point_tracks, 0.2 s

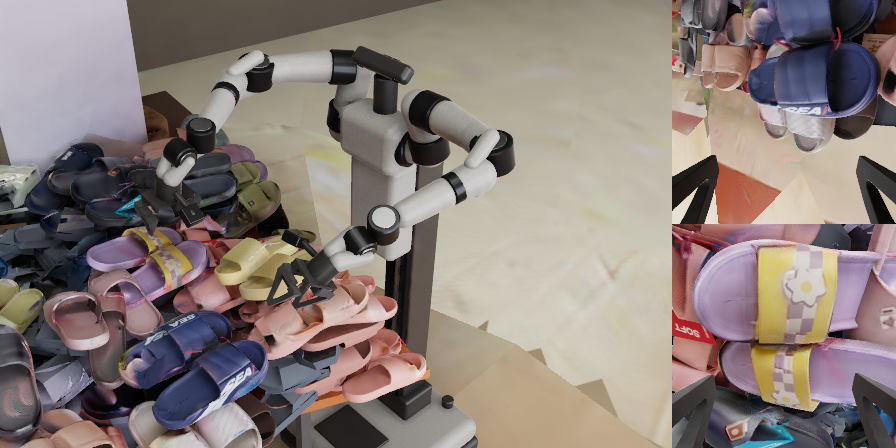R -386 -1 1760, -16 74 65, -71 37 -59, 89. L -101 154 1529, -71 64 30, 50 16 85, 89. Base. Camera 1382, 0 -83 -56
0: (168.6, 182.9, 1.682)
1: (187.4, 215.0, 1.792)
2: (147.3, 232.5, 1.727)
10: (327.7, 263.9, 1.493)
11: (299.8, 303.4, 1.575)
12: (269.5, 299.5, 1.483)
base: (0.000, 0.000, 0.000)

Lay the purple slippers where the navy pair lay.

0: (170.1, 166.8, 1.673)
1: (188.9, 200.4, 1.783)
2: (148.1, 217.0, 1.718)
10: (327.7, 263.9, 1.494)
11: (299.9, 303.5, 1.576)
12: (269.3, 299.3, 1.482)
